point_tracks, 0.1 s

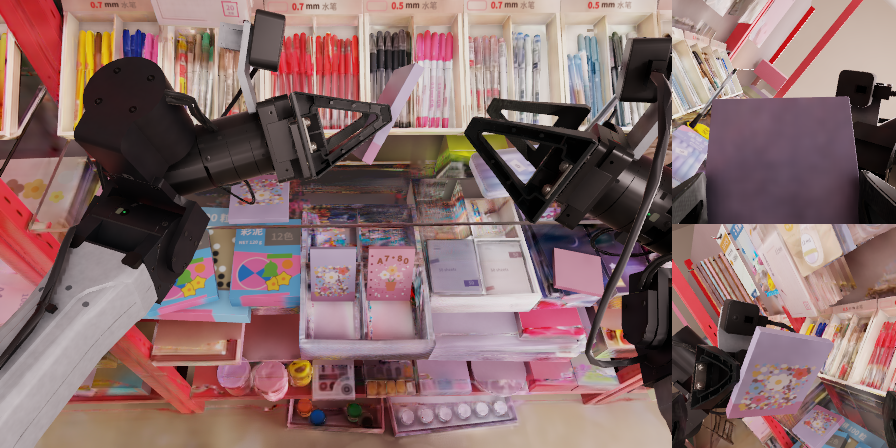R 130 -83 367, -83 -53 19, 43 -37 83, 97. L 26 -97 401, 96 -26 4, 11 26 -96, 73. Camera 712, 1 -58 -82
0: (637.4, 197.8, 0.344)
1: (485.1, 136.1, 0.319)
2: (505.0, 109.6, 0.415)
10: (233.9, 149.2, 0.396)
11: (375.8, 116.4, 0.357)
12: (357.3, 113.5, 0.446)

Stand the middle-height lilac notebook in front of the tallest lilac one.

0: (683.2, 157.1, 0.318)
1: (532.7, 98.6, 0.277)
2: (525.8, 65.7, 0.375)
10: (266.4, 116.8, 0.377)
11: (410.7, 83.9, 0.312)
12: (408.0, 75.4, 0.392)
